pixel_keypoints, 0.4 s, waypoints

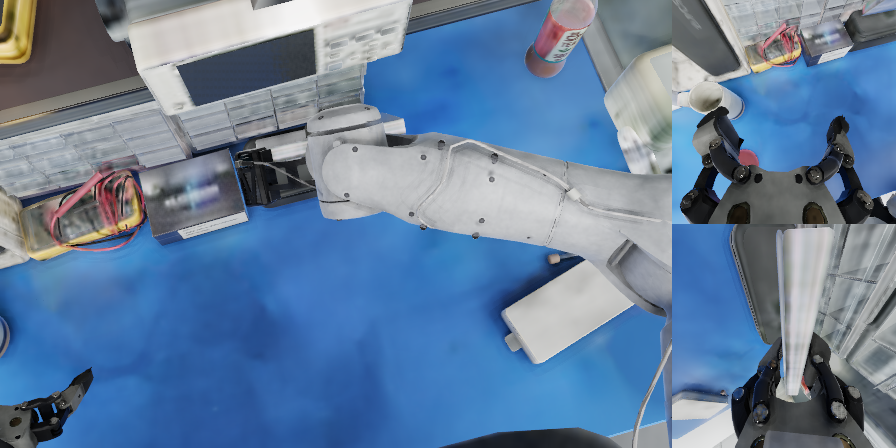R -10 -109 878, -11 -19 97, -21 -96 -21, 20. L -359 173 779, 3 -60 80, 100 1 -3, 120. Camera 973, 0 -29 -96

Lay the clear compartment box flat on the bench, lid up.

R514417456498404457496382460
